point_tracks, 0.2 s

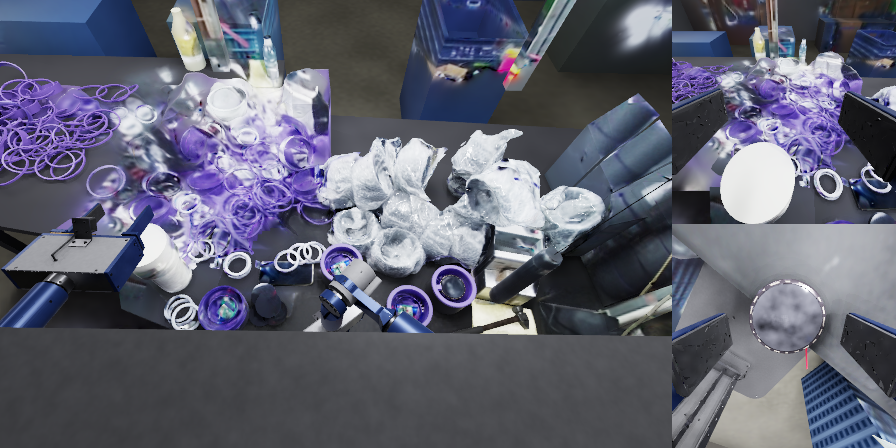R -15 292 808, -3 51 86, 79 -51 34, 86. L -408 -20 612, 1 -62 79, 100 4 1, 86. Base. Head 0 60. Camera 876, 3 -51 -86
0: (331.1, 328.4, 0.706)
1: (313.1, 353.1, 0.791)
2: (346.6, 326.6, 0.826)
10: (83.0, 257.4, 0.518)
11: (150.6, 214.5, 0.613)
12: (94.8, 212.4, 0.611)
base: (0.000, 0.000, 0.000)
head: (0.000, 1.048)

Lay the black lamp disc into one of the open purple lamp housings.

0: (330.9, 328.5, 0.710)
1: (312.9, 353.1, 0.795)
2: (346.3, 326.8, 0.830)
10: (83.0, 257.3, 0.518)
11: (150.6, 214.4, 0.613)
12: (94.7, 212.3, 0.611)
